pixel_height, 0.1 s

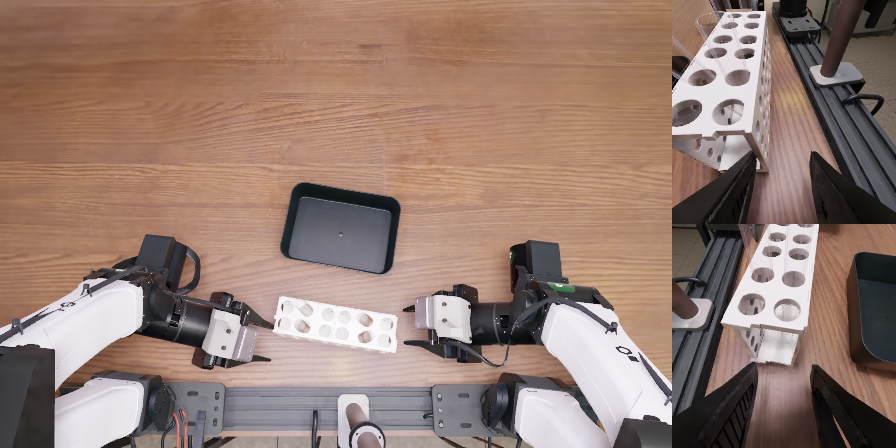R 117 720 55, -83 56 2, 0 -2 100, 43. L -97 727 32, 85 49 -19, -21 -1 -98, 42. Camera 785, 1 96 28, 100 -1 0

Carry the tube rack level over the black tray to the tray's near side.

R417330067496500499501 L262339063499498499501
